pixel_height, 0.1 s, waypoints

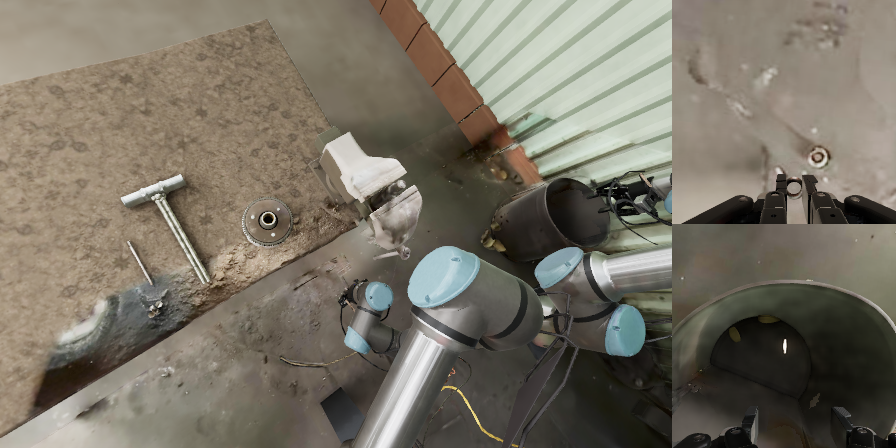R 1137 728 278, 0 100 0, -68 0 74, 60. L 333 1076 -29, 1 100 1, -80 1 -61, 16. Camera 1128, 25 95 20, 97 -26 0

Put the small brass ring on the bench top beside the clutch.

R596203401500500500501 L340281150501480500484
